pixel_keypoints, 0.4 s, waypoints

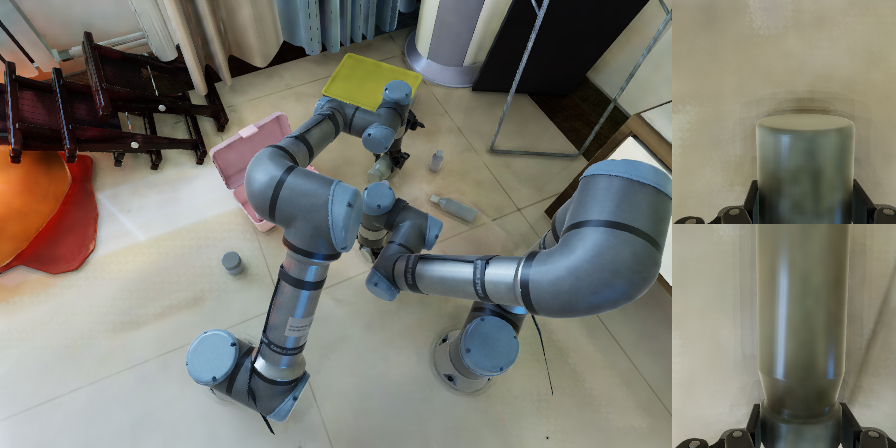R 97 86 1138, 1 47 88, 63 68 -37, 53. L 163 -194 1275, 1 48 88, 78 55 -30, 60. Camera 1075, -1 -47 -88

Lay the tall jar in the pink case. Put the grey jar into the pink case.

R536517500529538493536550507 L534360430533400447523388435
